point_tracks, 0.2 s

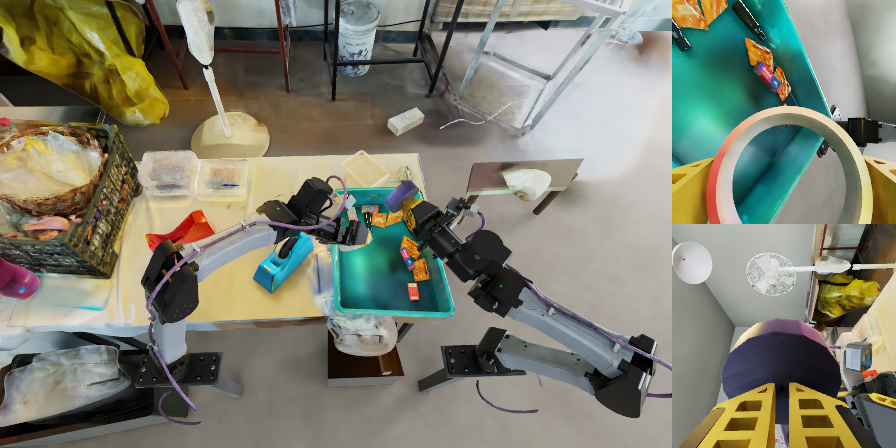R 155 -40 750, -60 -73 33, -7 46 89, 5. L 48 38 905, 79 30 54, 57 -3 -82, 88. Camera 987, 2 -50 -87
0: (448.8, 247.4, 0.711)
1: (410.5, 202.2, 0.739)
2: (407.5, 208.0, 0.761)
10: (316.4, 224.6, 0.840)
11: (368.1, 238.7, 0.861)
12: (342.2, 238.6, 0.949)

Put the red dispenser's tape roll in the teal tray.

0: (450.5, 248.6, 0.718)
1: (412.0, 205.9, 0.759)
2: (410.3, 210.9, 0.776)
10: (337.7, 237.9, 0.843)
11: (377.8, 259.0, 0.899)
12: (354.0, 241.8, 0.964)
